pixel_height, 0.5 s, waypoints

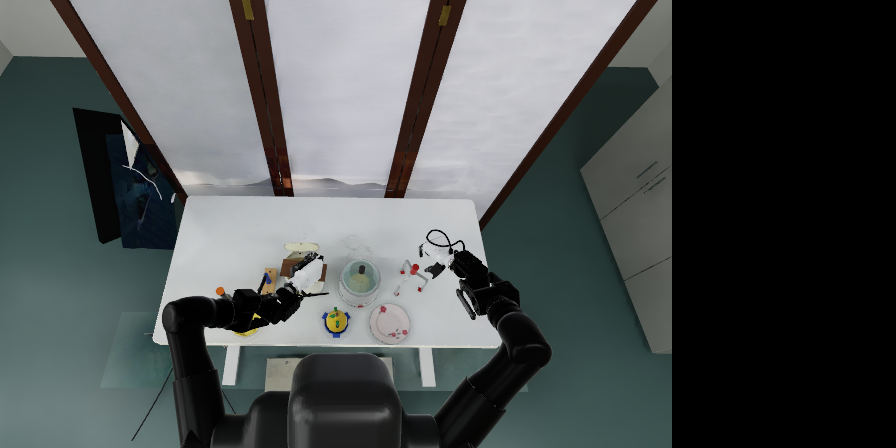R 294 1074 463, -49 87 -10, -20 0 98, 41, tips -53 122 179, -56 183 195, -58 128 143, -77 133 132, -96 140 122. L -87 1115 481, -29 71 64, 95 17 25, 14, tips 38 119 197, 41 170 209, 43 126 150, 65 130 145, 85 133 139. Camera 1269, 1 87 49, 100 -1 0

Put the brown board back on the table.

R424263195500500500506t500500500i500499500 L297257191500496500486r500500500
